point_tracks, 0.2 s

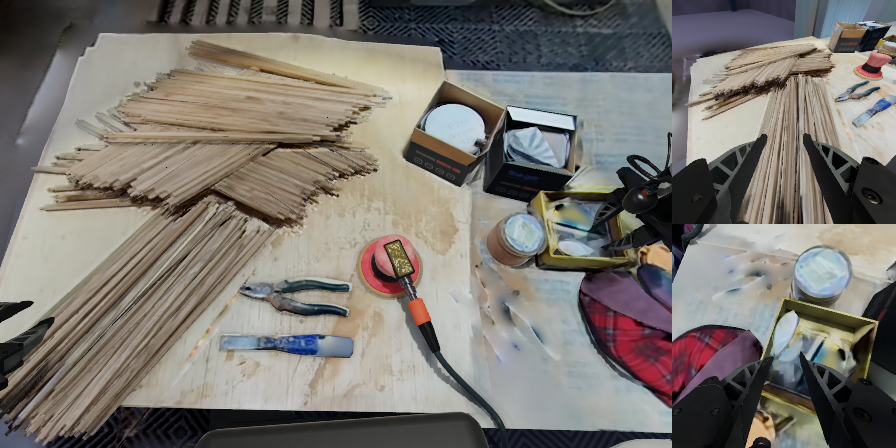R 458 23 764, -31 51 80, -27 -86 44, 39. L -439 130 640, 40 -35 85, 85 48 -21, 50. Camera 789, 0 -39 -92
0: (662.6, 198.8, 0.668)
1: (609.1, 252.1, 0.751)
2: (591.1, 222.6, 0.777)
10: (-61.5, 364.0, 0.538)
11: (52.0, 325.8, 0.633)
12: (17.8, 300.7, 0.647)

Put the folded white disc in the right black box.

0: (653.4, 203.5, 0.681)
1: (601.6, 255.0, 0.765)
2: (584.8, 227.2, 0.790)
10: (-61.6, 363.8, 0.538)
11: (52.0, 325.9, 0.633)
12: (17.6, 300.6, 0.647)
